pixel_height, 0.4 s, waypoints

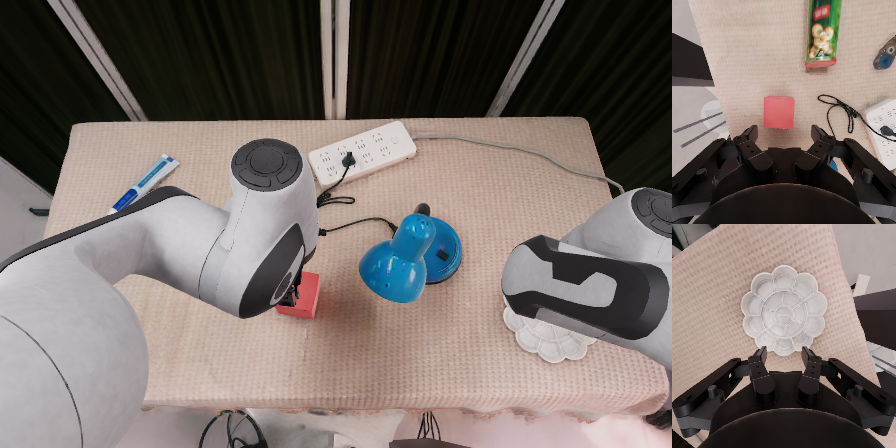R 355 762 206, -1 100 0, -47 0 -88, 56. L -68 692 225, 0 100 0, 12 0 99, 85. Camera 844, 0 91 40, 100 0 0

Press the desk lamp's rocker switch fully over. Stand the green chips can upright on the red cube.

R540289092500500500500 L297269152500500500499
